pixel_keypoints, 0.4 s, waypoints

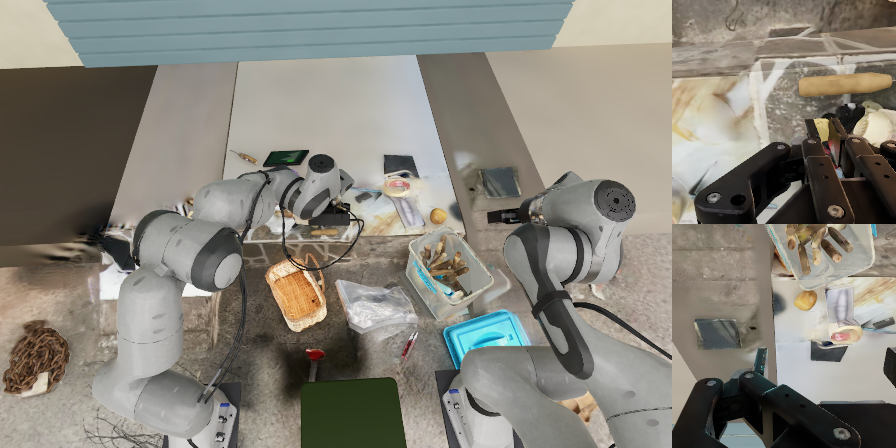R 428 -14 931, -4 7 100, -100 3 -4, 87. L -13 -22 1298, 7 41 91, -100 0 8, 14. Camera 1178, -1 -54 -84

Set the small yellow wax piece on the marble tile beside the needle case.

L541464518539490514544490514
